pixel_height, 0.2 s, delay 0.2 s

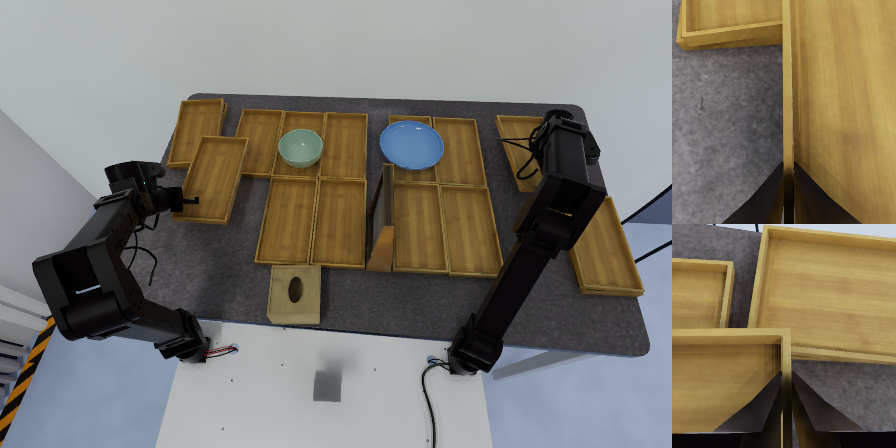R 578 724 529, 63 78 -3, 0 -4 -100, 5. L -408 728 507, 6 75 66, 100 -1 -8, 5. Camera 834, -1 86 50, 100 1 0

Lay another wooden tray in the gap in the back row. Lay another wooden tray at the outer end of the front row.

R542168107504506495495 L192229076500498501495
